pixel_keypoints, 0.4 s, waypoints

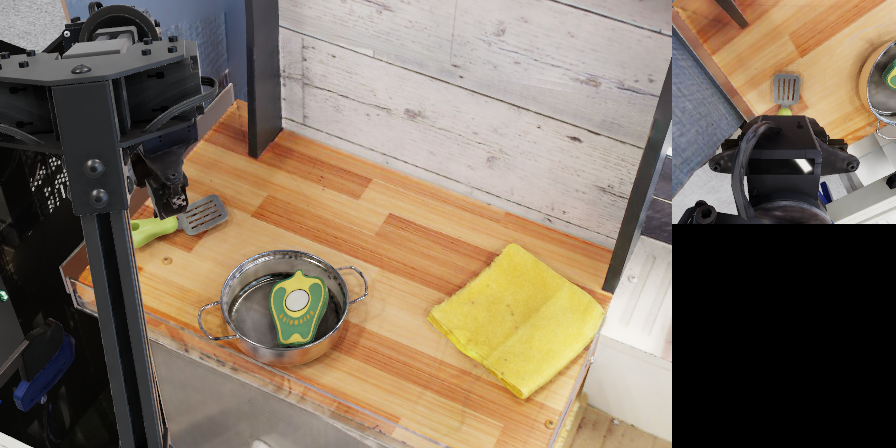R -147 -30 868, 0 66 75, 49 66 -57, 33. Camera 684, 0 -66 -75

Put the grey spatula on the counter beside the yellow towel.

R311338534318467527340523530
